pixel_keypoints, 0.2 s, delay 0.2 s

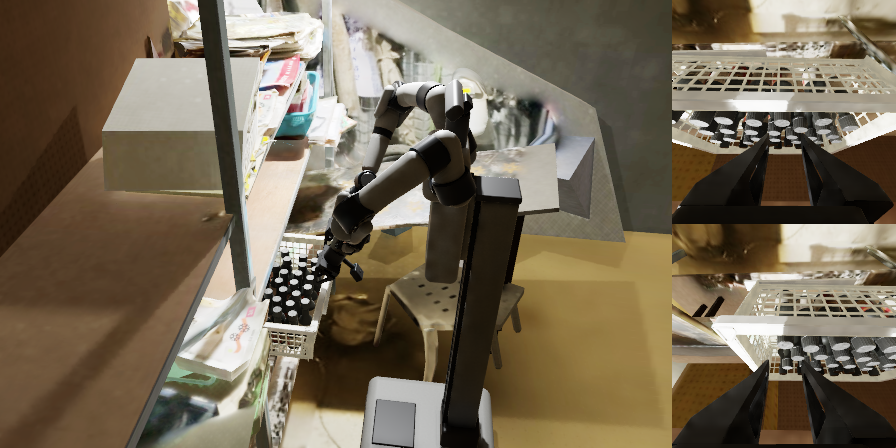R -26 59 2093, -46 69 56, -15 57 -81, 39. L -57 166 1944, -50 68 54, -13 56 -82, 38. Camera 1082, 0 -83 -56

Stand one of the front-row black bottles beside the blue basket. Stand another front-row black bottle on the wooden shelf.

R506498507490527508487545505 L496549510475597508479577511
